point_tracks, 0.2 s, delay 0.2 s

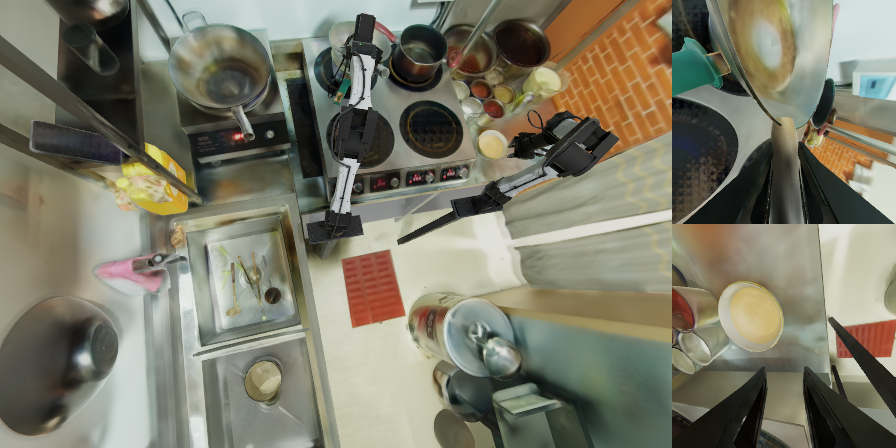R 754 -312 1090, -6 -1 100, -5 100 0, 39. L 129 -573 912, 34 -40 85, 50 -69 -52, 26. Camera 1288, 9 -23 -97
0: (534.5, 142.9, 0.970)
1: (511.4, 144.7, 1.089)
2: (510.6, 158.5, 1.090)
10: (363.8, 60.2, 0.810)
11: (375.6, 58.5, 0.900)
12: (368.2, 71.6, 0.924)

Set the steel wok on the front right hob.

0: (532.7, 144.6, 0.976)
1: (509.1, 147.2, 1.096)
2: (508.8, 160.8, 1.094)
10: (368.8, 53.1, 0.772)
11: (379.7, 53.0, 0.863)
12: (376.2, 58.9, 0.875)
